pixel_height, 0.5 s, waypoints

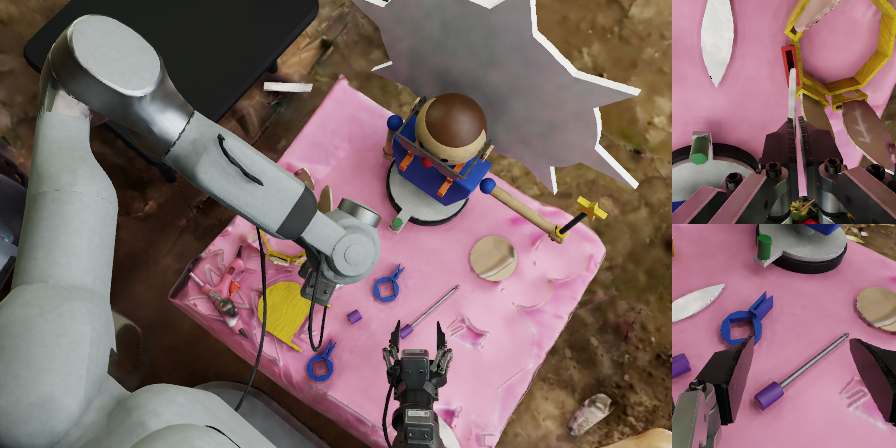R 138 1175 139, 11 54 83, 99 -16 -3, 64. L -7 1150 297, -3 94 34, -89 -18 42, 3. Camera 1275, 0 97 26, 100 0 0

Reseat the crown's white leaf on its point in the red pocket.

R415325093494508509501 L332229126501501500497
